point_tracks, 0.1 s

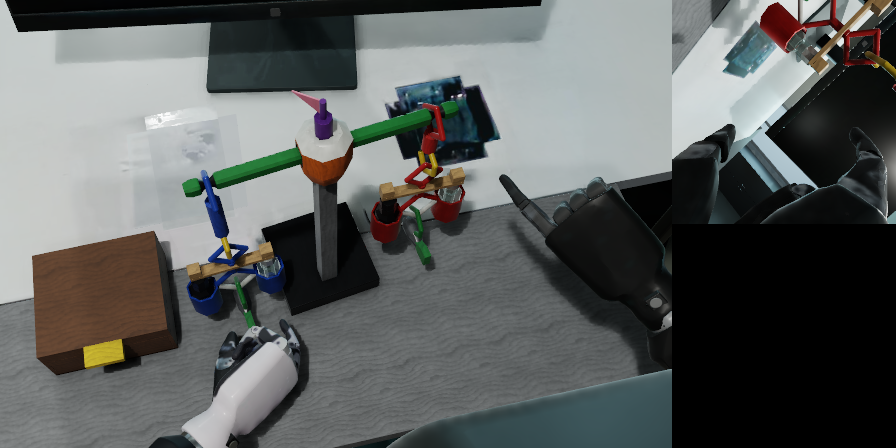R 211 -21 763, -28 -54 79, -74 -40 -54, 85, tips 3 68 175, 4 173 181, -7 91 119, -27 92 121, -46 95 119. L -96 131 870, -24 -51 83, 96 -26 12, 51, tips 14 95 165, 16 168 170, 22 103 108, 41 105 108, 58 110 104. Camera 868, 0 -48 -88
0: (601.8, 272.2, 0.668)
1: (564.7, 224.4, 0.792)
2: (506.0, 182.7, 0.735)
3: (0.003, 0.068, 0.175)
4: (0.004, 0.173, 0.181)
5: (-0.007, 0.091, 0.119)
6: (-0.027, 0.092, 0.121)
7: (-0.046, 0.095, 0.119)
10: (272.7, 404.8, 0.771)
11: (285.2, 325.0, 0.874)
12: (227.2, 341.3, 0.866)
13: (0.014, 0.095, 0.165)
14: (0.016, 0.168, 0.170)
15: (0.022, 0.103, 0.108)
16: (0.041, 0.105, 0.108)
17: (0.058, 0.110, 0.104)

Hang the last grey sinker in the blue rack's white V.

0: (601.7, 272.3, 0.668)
1: (565.8, 225.5, 0.793)
2: (504.4, 181.9, 0.734)
3: (0.003, 0.069, 0.175)
10: (265.2, 414.0, 0.740)
11: (294.6, 325.1, 0.845)
12: (204.2, 357.3, 0.837)
13: (0.013, 0.085, 0.166)
14: (0.015, 0.183, 0.166)
